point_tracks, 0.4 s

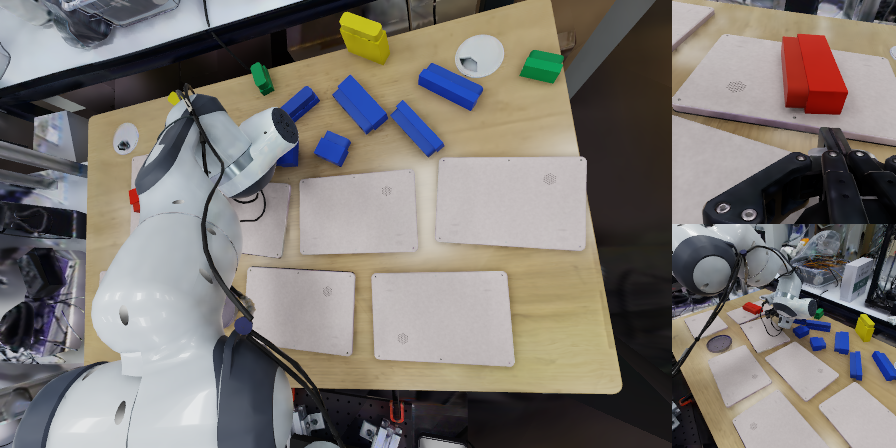R -347 -109 796, -76 19 62, -18 -98 9, 2. Camera 700, -28 -10 -95
0: (219.2, 163.9, 0.722)
1: (193.0, 183.3, 0.795)
2: (191.7, 174.5, 0.797)

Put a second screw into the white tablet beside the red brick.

0: (222.0, 164.9, 0.736)
1: (196.2, 183.5, 0.810)
2: (195.0, 175.5, 0.812)
